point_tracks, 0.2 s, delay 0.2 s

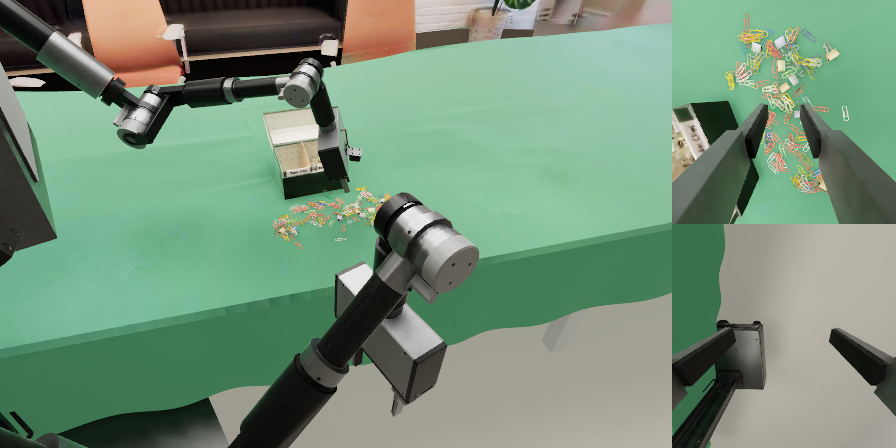R 56 220 612, -2 77 64, 56 54 -63, 82. L 24 -98 1045, 25 66 71, 1 73 -68, 28. Camera 680, 1 -78 -63
0: (384.1, 328.6, 0.535)
1: (355.1, 355.4, 0.644)
2: (400.1, 411.5, 0.579)
10: (333.2, 143.3, 0.960)
11: (346.4, 189.8, 1.029)
12: (345.9, 176.4, 1.061)

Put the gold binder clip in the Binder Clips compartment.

0: (384.1, 328.7, 0.535)
1: (355.1, 355.3, 0.644)
2: (400.1, 411.6, 0.579)
10: (356.3, 175.6, 0.936)
11: (377.7, 215.7, 1.008)
12: (366.8, 204.4, 1.041)
